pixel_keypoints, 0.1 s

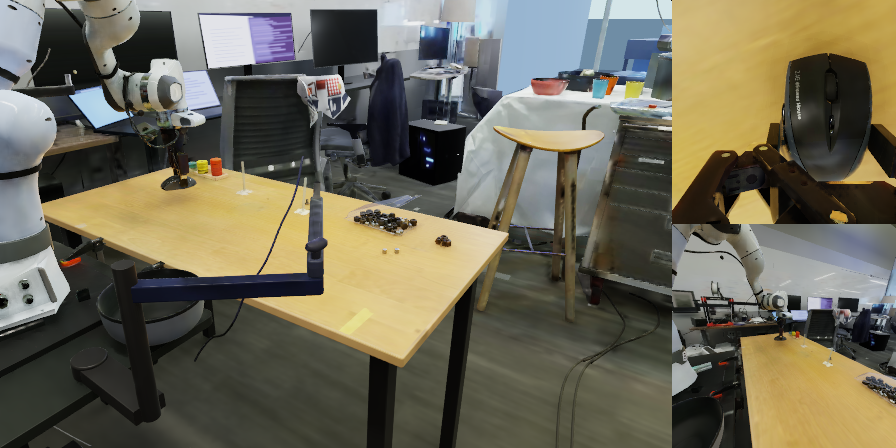R -461 -125 1447, 0 93 36, -50 -31 81, 67. Camera 501, 0 -92 -39

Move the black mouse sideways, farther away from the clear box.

R335376521343437534338431511
